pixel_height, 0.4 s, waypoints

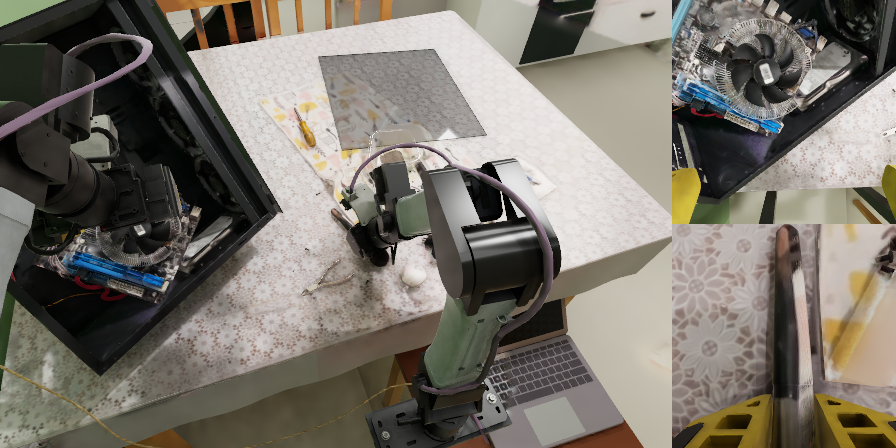R 49 705 519, -32 83 45, 81 0 58, 21. L -264 404 335, -13 87 47, 95 -2 30, 94. Camera 719, 0 78 62, 100 1 0

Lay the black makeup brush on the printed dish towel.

R365227057500500500499 L120215315
